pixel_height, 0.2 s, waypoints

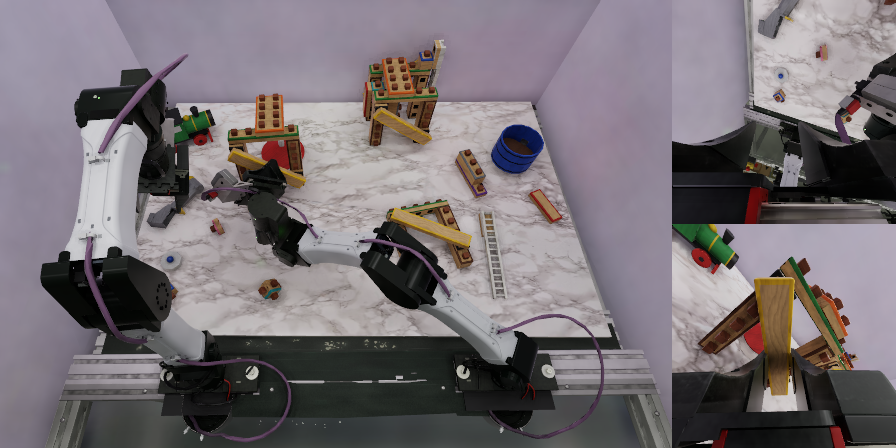R -161 722 546, -28 -2 96, 59 -79 16, 31. L -335 611 379, -28 95 14, 95 26 17, 65. Camera 848, 0 88 48, 100 0 0

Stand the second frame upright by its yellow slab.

R259171131511490503469 L156200243502501499499
